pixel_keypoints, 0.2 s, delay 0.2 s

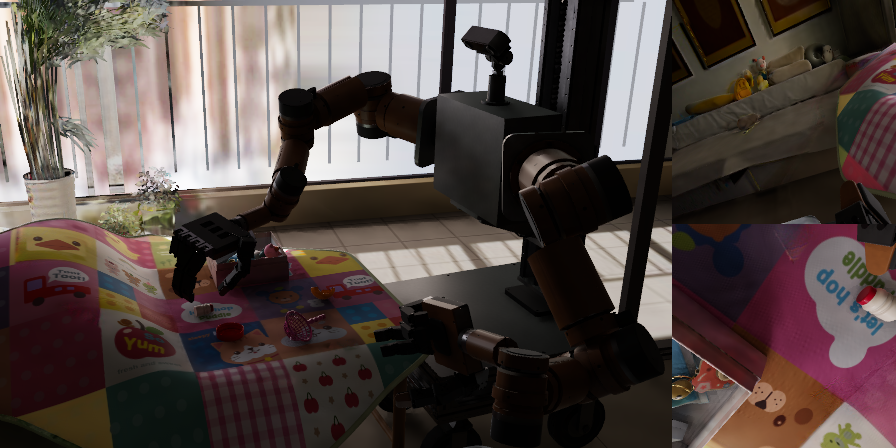R -318 163 1820, -8 96 28, 95 -1 30, 71, tips -94 -69 153, -118 -143 155, -93 -161 152, -37 -90 43, -19 -109 35. L 103 282 1393, -85 49 -17, -47 -58 67, 151, tips -95 46 167, -184 208 114, -159 232 111, -37 91 42, -19 109 34. Camera 843, 0 -94 -34

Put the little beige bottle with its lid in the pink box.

R373538503354607505388605504t501500500i500500500m501501500r500500500l500500500 Lt501500500i500500500m500500500r500500499l500500500
